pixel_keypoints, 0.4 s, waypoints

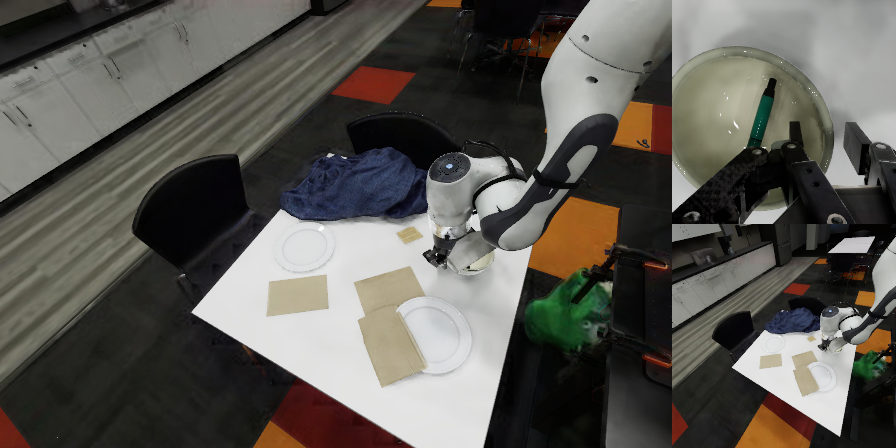R 293 94 851, 27 57 77, -86 51 -7, 37. Camera 791, -12 -65 -75

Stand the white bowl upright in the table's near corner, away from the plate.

R613518502619549501606562502
